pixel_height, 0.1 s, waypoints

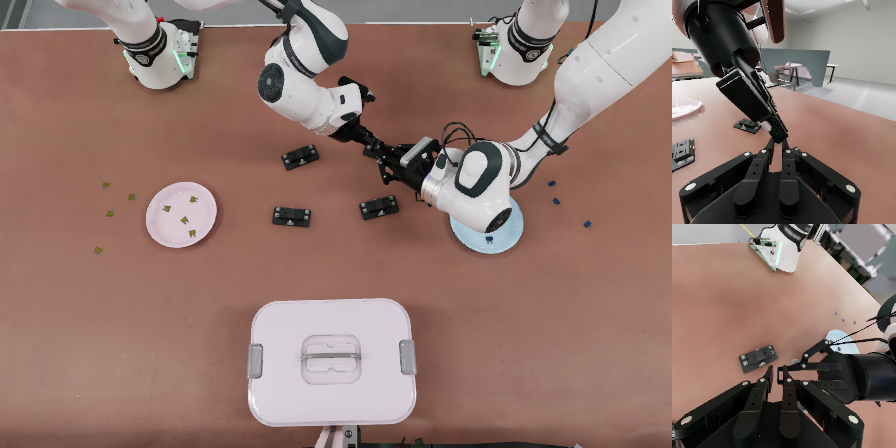R 76 907 548, 60 79 12, 62 -37 -69, 18. L 89 925 534, -62 37 69, 73 -3 68, 16. Camera 1034, -2 94 35, 100 2 0

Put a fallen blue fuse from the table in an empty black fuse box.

R375142127499500500499 L381151109500500499484
